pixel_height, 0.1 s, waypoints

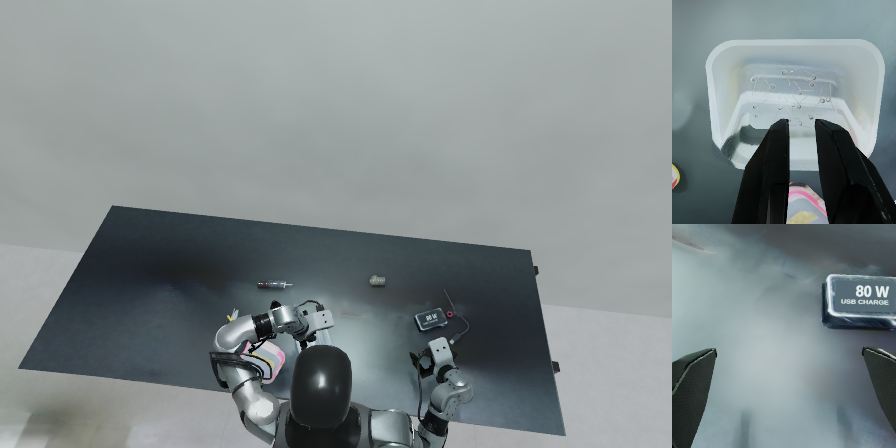R 288 1109 318, -28 62 74, 94 2 34, 82. L -46 1123 359, 28 96 6, 30 -3 -95, 15. Camera 1217, 2 82 57, 100 -2 0

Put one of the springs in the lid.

R426350107 L310337095501501507499
